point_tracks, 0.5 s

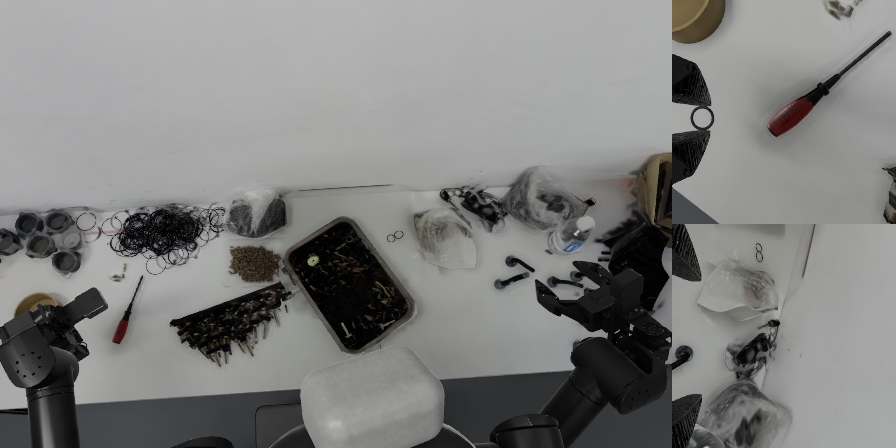R 468 99 1161, -35 -48 81, 91 -39 16, 92. L -584 279 1233, -3 34 94, 57 78 -26, 20. Camera 1341, 0 -36 -93
0: (593.1, 302.9, 1.064)
1: (530.2, 280.3, 1.152)
2: (573.9, 259.4, 1.170)
10: (57.9, 338.0, 1.120)
11: (85.5, 352.9, 1.228)
12: (77.6, 338.2, 1.238)

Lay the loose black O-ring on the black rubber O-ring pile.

10: (90.2, 287.6, 1.187)
11: (109.0, 298.9, 1.300)
12: (105.7, 285.9, 1.306)
